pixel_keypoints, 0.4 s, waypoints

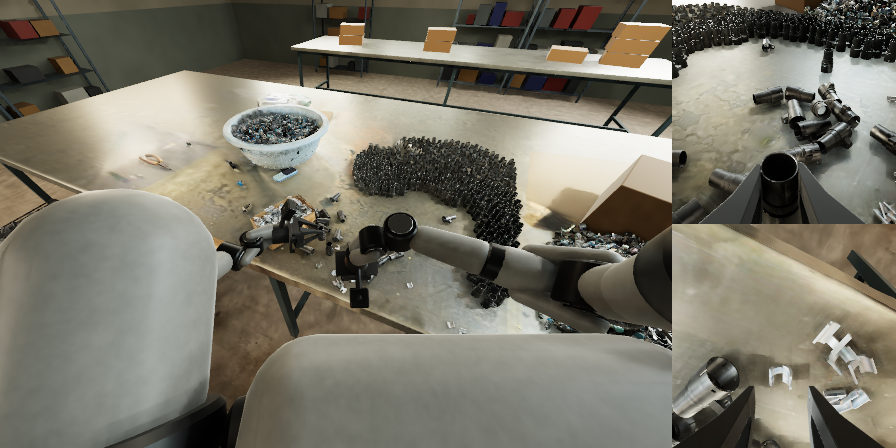R 50 147 651, 0 58 82, -100 2 -1, 28. L -50 20 693, 96 -6 27, 24 69 -68, 18. Base. Camera 610, 0 -70 -71

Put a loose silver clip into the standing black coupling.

R521557544527583538508584538 L442515500483513508482507491 B500500500
